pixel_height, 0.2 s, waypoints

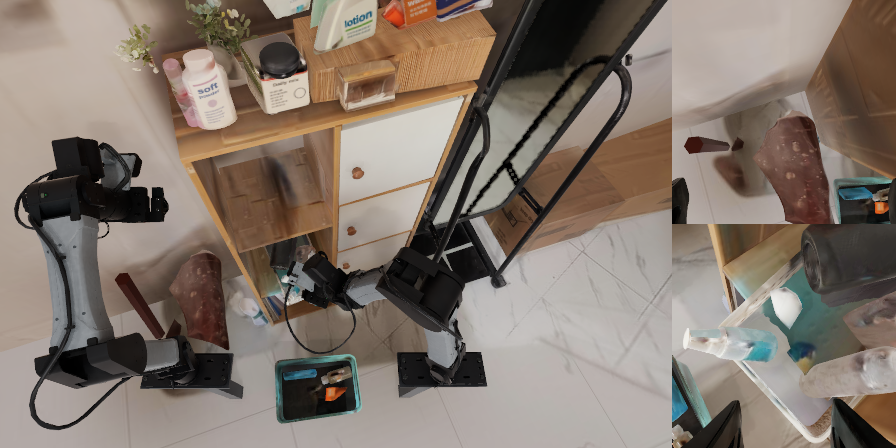R -68 1023 368, -48 80 35, 35 -19 92, 45. L -404 685 416, -2 88 48, 100 0 3, 98. Camera 1548, 1 88 48, 100 -1 0

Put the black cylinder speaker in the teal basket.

R300280535489549519512 L140207864500500500500
